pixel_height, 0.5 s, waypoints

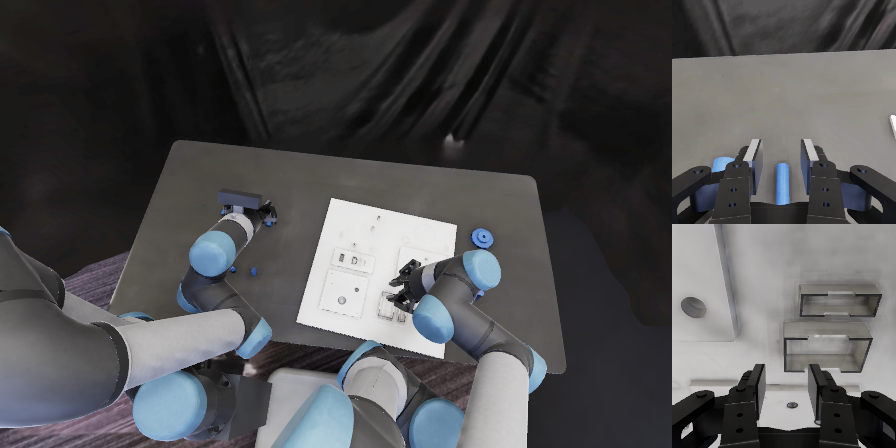R 165 889 247, -42 90 10, -23 0 -97, 30. L -183 811 452, 14 65 75, 98 0 -18, 28. Camera 951, 2 90 44, 100 -2 0

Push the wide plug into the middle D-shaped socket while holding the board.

R394291054500500500485 L260204141500500500501
